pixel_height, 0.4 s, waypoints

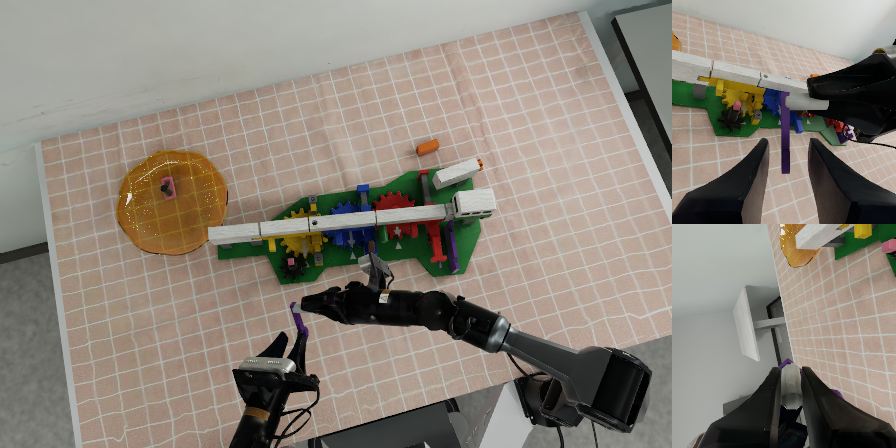R -41 927 103, -89 44 7, 44 90 -8, 15. L -74 941 42, 30 45 84, 89 -44 -9, 30. Camera 1180, 0 97 26, 100 0 0

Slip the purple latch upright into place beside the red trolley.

R311305252500500500485 L300324222499500499500
